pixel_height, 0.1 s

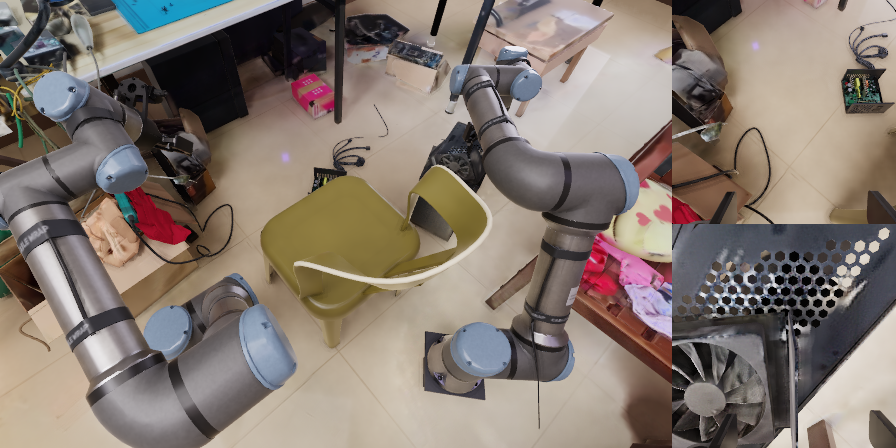R 501 864 819, 0 96 -30, 100 0 1, 88. L -390 619 588, 10 88 47, 98 -2 -17, 87. Camera 1225, 0 85 52, 100 -1 0

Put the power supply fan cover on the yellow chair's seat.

R477155329501499500500
